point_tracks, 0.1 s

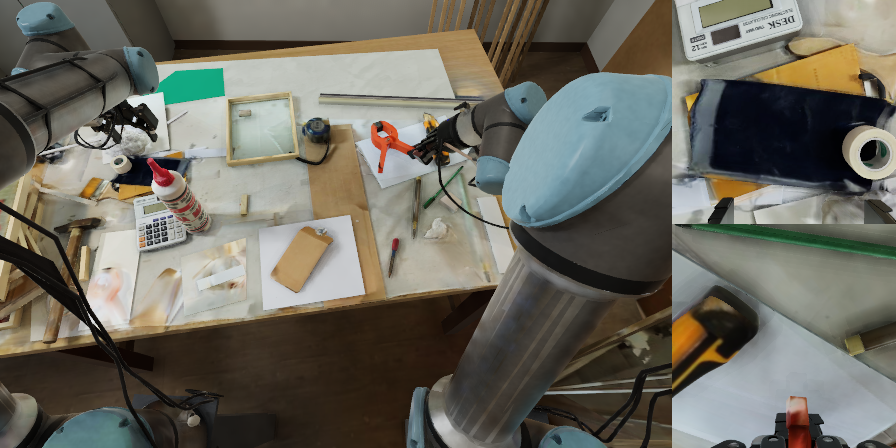R 197 -182 900, -46 10 89, -57 74 -37, 14. L -493 -209 894, 5 47 88, -100 3 3, 86. Camera 766, -2 -46 -89
0: (450.1, 136.5, 0.794)
1: (418.1, 146.9, 0.907)
2: (411.4, 156.0, 0.894)
10: (108.7, 103.1, 0.788)
11: (117.1, 140.9, 0.896)
12: (158.7, 139.1, 0.892)

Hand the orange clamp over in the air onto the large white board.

0: (450.1, 136.5, 0.794)
1: (416.7, 148.8, 0.904)
2: (412.8, 154.1, 0.897)
10: (84.4, 122.1, 0.803)
11: (94.3, 155.6, 0.911)
12: (135.3, 156.1, 0.908)
